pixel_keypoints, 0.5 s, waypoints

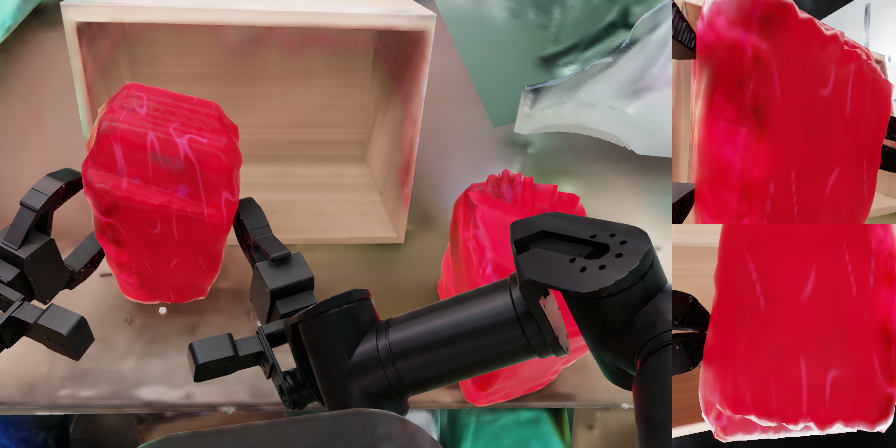R -113 -19 933, -43 -78 46, 16 -57 -81, 0. L -277 -32 930, 51 -63 58, 0 68 73, 94. Camera 857, 5 -64 -77

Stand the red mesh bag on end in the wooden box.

R431568508388455503389441502 L218528521302482515281382515
